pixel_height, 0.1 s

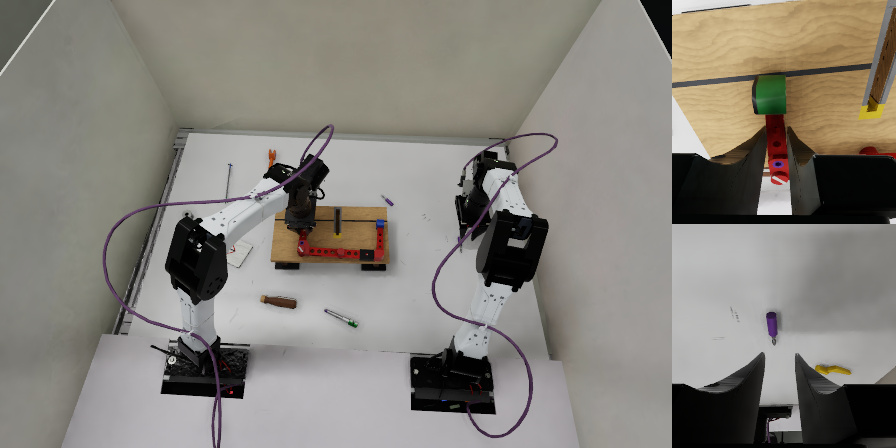R 376 935 463, 2 100 -4, 100 -2 -4, 28. L -88 884 453, 5 97 23, 99 -3 -11, 17. Camera 984, 0 88 47, 100 0 0

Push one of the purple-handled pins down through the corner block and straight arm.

R466231056504500503499 L304230100500500500485
